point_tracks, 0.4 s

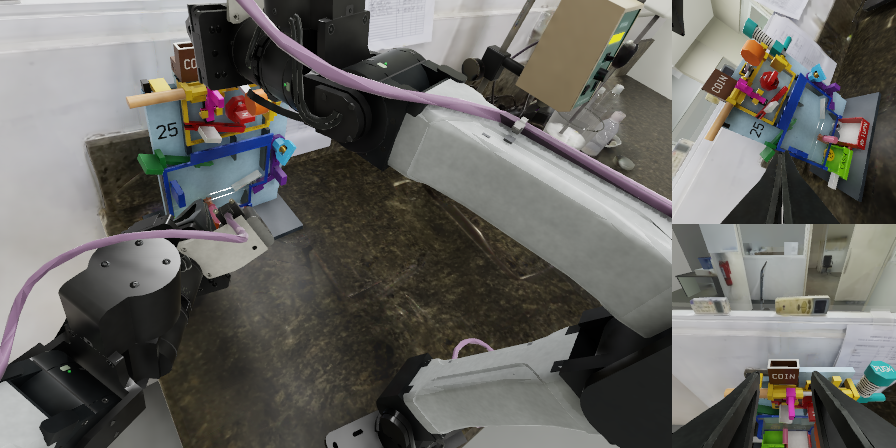R -130 -211 408, -62 -53 58, 78 -35 51, 42. L -164 -17 450, 0 -67 74, 40 68 62, 0. Camera 597, 20 -64 -74
0: (273.5, 57.7, 0.338)
1: (186.6, 30.0, 0.392)
2: (241.6, 25.1, 0.424)
10: (164.3, 291.4, 0.361)
11: (203.0, 215.7, 0.456)
12: (192.5, 203.8, 0.443)

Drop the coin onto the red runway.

0: (280.8, 65.3, 0.329)
1: (191.3, 36.9, 0.384)
2: (246.8, 31.7, 0.416)
10: (164.4, 291.1, 0.361)
11: (203.1, 215.5, 0.456)
12: (192.5, 203.6, 0.443)
